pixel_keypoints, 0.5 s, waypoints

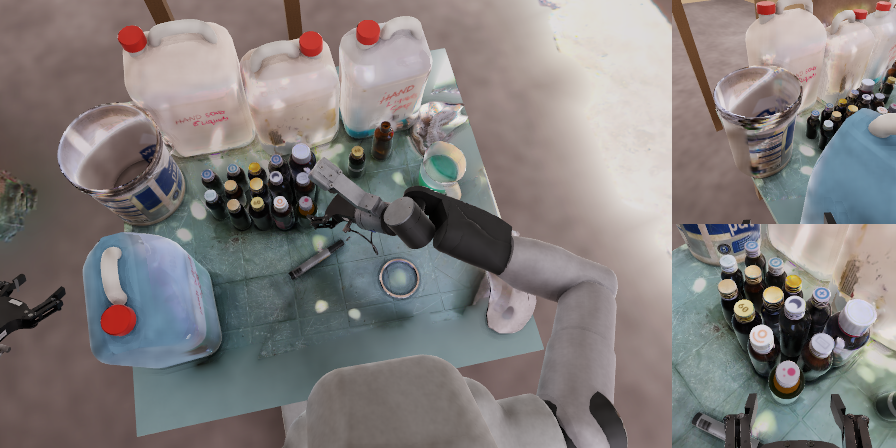R -28 -42 997, -59 -14 80, 55 -79 27, 68. L -509 110 804, 26 -55 79, 95 30 -11, 70. Camera 1087, 0 -32 -95

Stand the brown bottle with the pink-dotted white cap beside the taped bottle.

R503479550462488548480451543
